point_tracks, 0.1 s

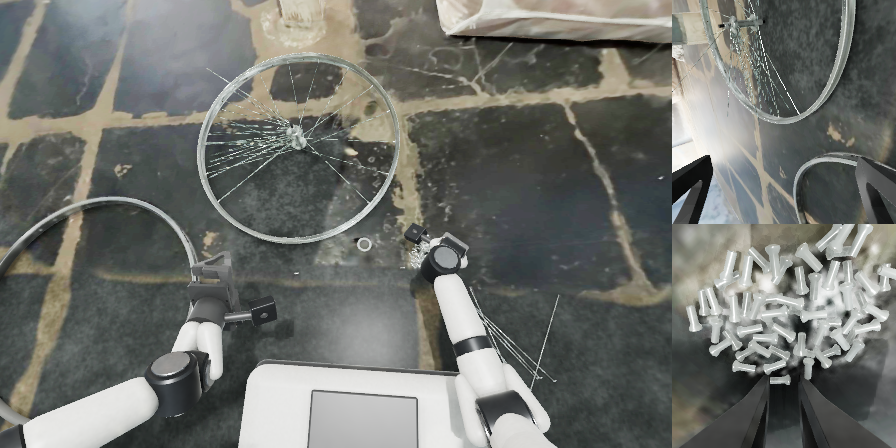R 267 105 935, 7 35 94, 63 -74 23, 18. L -205 98 682, 5 -52 85, 1 85 52, 89. Camera 941, -7 -35 -94
0: (448.9, 251.7, 0.823)
1: (434.2, 269.9, 0.931)
2: (442.5, 258.7, 0.939)
10: (205.9, 322.9, 0.580)
11: (233.1, 296.7, 0.710)
12: (223.4, 252.0, 0.654)

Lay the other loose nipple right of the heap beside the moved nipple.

0: (448.9, 251.7, 0.823)
1: (434.9, 269.0, 0.931)
2: (441.9, 259.6, 0.939)
